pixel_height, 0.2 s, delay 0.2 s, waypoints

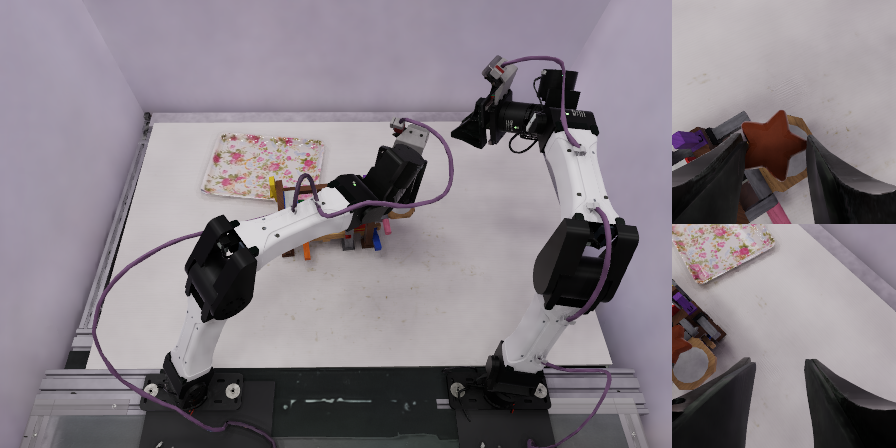R 263 677 659, -75 37 55, 61 7 79, 35. L 140 759 577, 37 49 79, 91 -2 -41, 45. Camera 952, 0 85 53, 100 0 0

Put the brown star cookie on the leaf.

R462126274500499501501 L403188177499500500455
